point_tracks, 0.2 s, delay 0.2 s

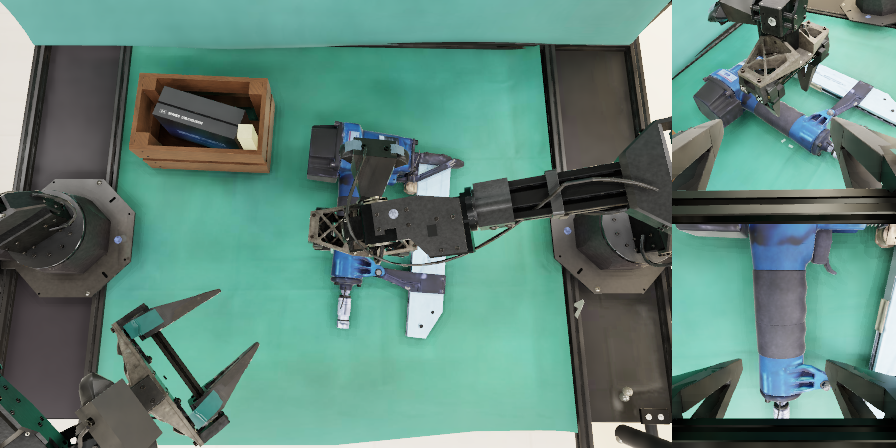R 32 18 696, -7 8 99, 99 9 6, 68. L -118 111 497, 73 -53 43, 58 81 1, 69. Camera 781, 1 -20 -98
0: (366.9, 230.5, 0.577)
1: (328.4, 233.1, 0.693)
2: (383.8, 237.9, 0.699)
10: (131.8, 397.5, 0.445)
11: (254.1, 354.8, 0.498)
12: (207.9, 290.9, 0.497)

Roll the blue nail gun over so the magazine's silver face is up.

0: (362.7, 235.3, 0.571)
1: (324.5, 236.4, 0.688)
2: (380.2, 242.3, 0.693)
10: (131.9, 397.6, 0.445)
11: (254.1, 354.7, 0.498)
12: (207.9, 290.9, 0.497)
